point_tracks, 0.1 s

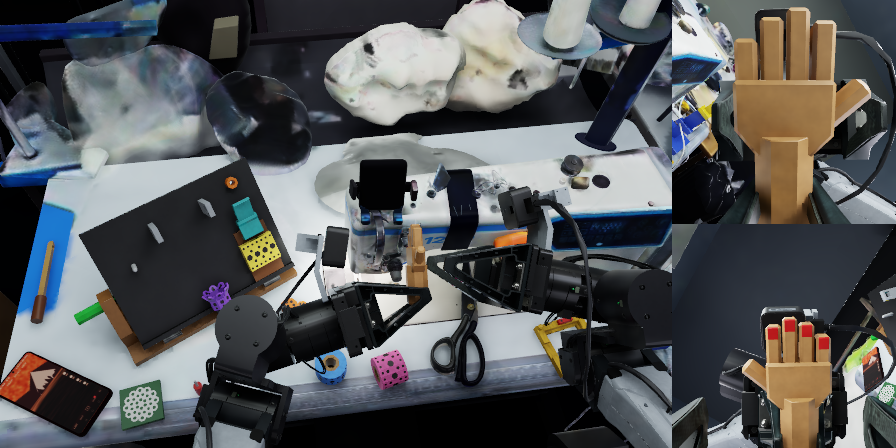R 120 43 584, -98 -20 -5, -6 6 100, 78. L 85 78 589, 95 -30 7, 5 -6 -100, 21. Camera 820, 0 -58 -81
0: (556.1, 286.5, 0.589)
1: (461.5, 265.3, 0.535)
2: (437.1, 263.8, 0.632)
10: (308.8, 330.7, 0.581)
11: (419.2, 297.5, 0.569)
12: (411.6, 294.7, 0.610)

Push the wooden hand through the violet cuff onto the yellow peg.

0: (544.1, 281.4, 0.589)
1: (447.9, 258.3, 0.536)
2: (426.3, 257.7, 0.634)
10: (308.7, 330.5, 0.582)
11: (417.2, 296.1, 0.577)
12: (411.9, 294.3, 0.605)
